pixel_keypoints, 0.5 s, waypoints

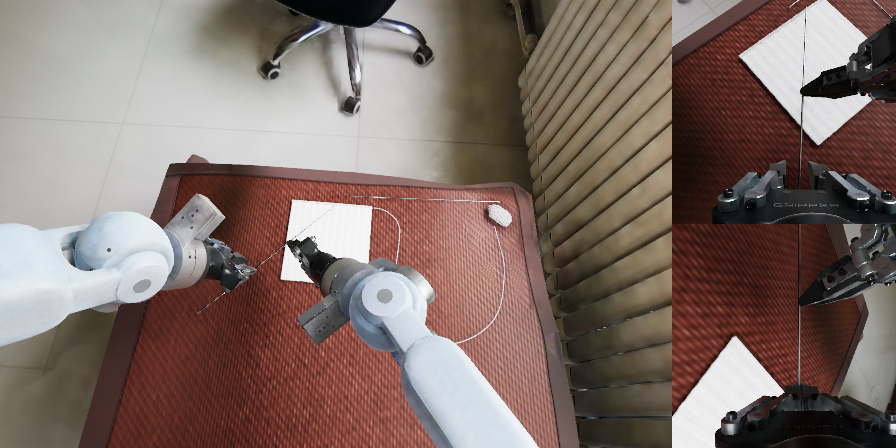R -84 36 785, -50 -26 83, -42 -76 -49, 2. L -151 74 754, 27 13 95, 70 65 -29, 22. Camera 801, 0 -41 -91

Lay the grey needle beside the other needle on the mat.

R519540512495510517492499522 L377547474424567476405540479
